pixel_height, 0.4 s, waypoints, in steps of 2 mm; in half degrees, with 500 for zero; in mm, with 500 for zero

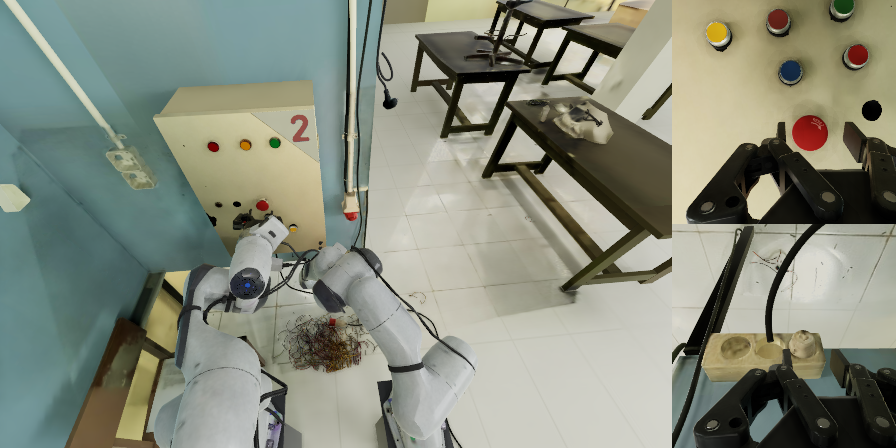R -67 1195 795, -4 86 51, -100 1 -9, 43. L -255 597 584, -17 34 92, -97 -24 -8, 59. Camera 1890, -2 75 67, 100 3 0

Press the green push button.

R331262347500500500499 L261213647501501500499
